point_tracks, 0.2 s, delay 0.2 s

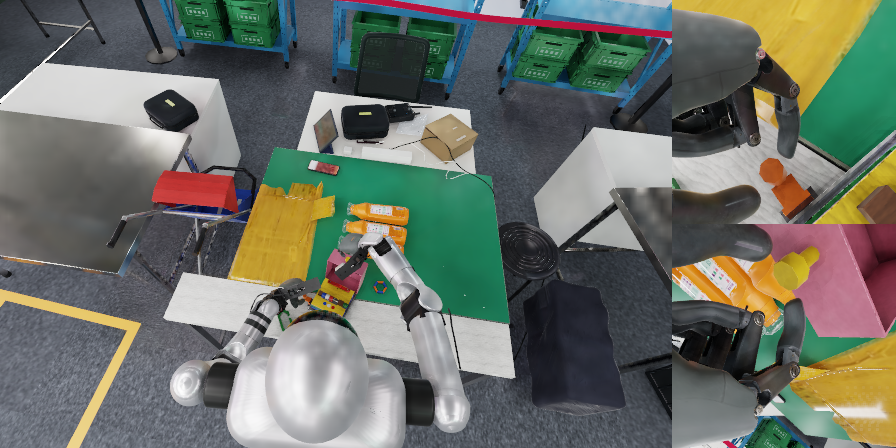R 48 130 1297, -11 50 86, -91 -40 12, 30, tips 17 102 119, 9 131 139, -4 97 79, -24 102 82, -45 98 76. L -127 287 1345, 48 50 72, -21 86 -46, 26, tips 2 -104 118, -4 -129 141, -11 -95 78, -31 -98 78, -52 -94 71. Camera 1341, 3 -54 -84
0: (353.0, 243.6, 1.194)
1: (354.2, 260.2, 1.294)
2: (342.5, 254.9, 1.300)
3: (0.017, 0.102, 0.119)
4: (0.009, 0.131, 0.139)
5: (-0.004, 0.097, 0.079)
6: (-0.024, 0.102, 0.082)
7: (-0.045, 0.098, 0.076)
10: (287.0, 284.2, 1.259)
11: (303.0, 300.8, 1.335)
12: (305.9, 289.9, 1.356)
13: (0.002, -0.104, 0.118)
14: (-0.004, -0.129, 0.141)
15: (-0.011, -0.095, 0.078)
16: (-0.031, -0.098, 0.078)
17: (-0.052, -0.094, 0.071)

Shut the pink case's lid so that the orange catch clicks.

0: (352.5, 244.8, 1.201)
1: (353.1, 260.9, 1.301)
2: (342.8, 256.4, 1.306)
3: (0.018, 0.104, 0.117)
4: (0.009, 0.130, 0.139)
10: (287.2, 284.9, 1.266)
11: (303.4, 300.6, 1.343)
12: (305.9, 291.2, 1.361)
13: (0.004, -0.107, 0.114)
14: (-0.004, -0.128, 0.141)
